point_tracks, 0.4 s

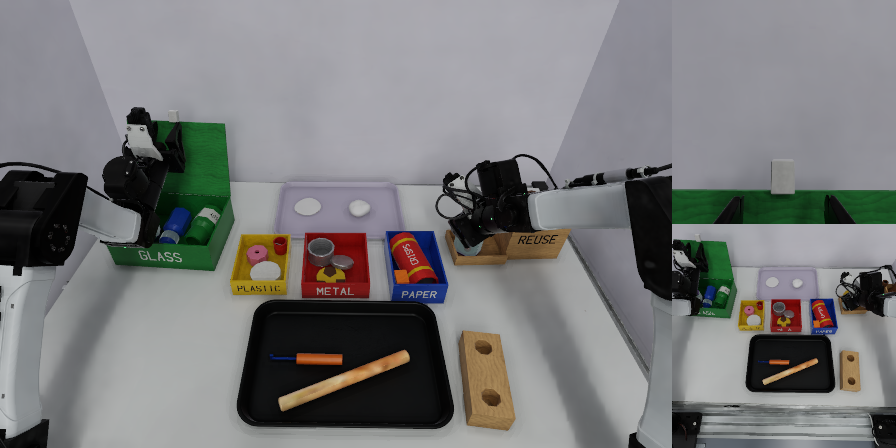R 282 -3 905, -6 6 100, -84 54 -9, 60. L -355 -200 883, 8 -88 46, 100 6 -6, 47. Camera 677, 1 -75 -66
0: (491.4, 218.6, 0.786)
1: (482.5, 212.7, 0.909)
2: (452.2, 233.0, 0.902)
10: (149.7, 176.0, 0.827)
11: (181.8, 129.2, 0.881)
12: (150.7, 127.7, 0.885)

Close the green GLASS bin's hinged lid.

0: (491.2, 219.0, 0.786)
1: (474.4, 218.5, 0.907)
2: (459.5, 228.5, 0.904)
10: (149.5, 174.0, 0.825)
11: (181.1, 126.5, 0.876)
12: (150.5, 124.9, 0.880)
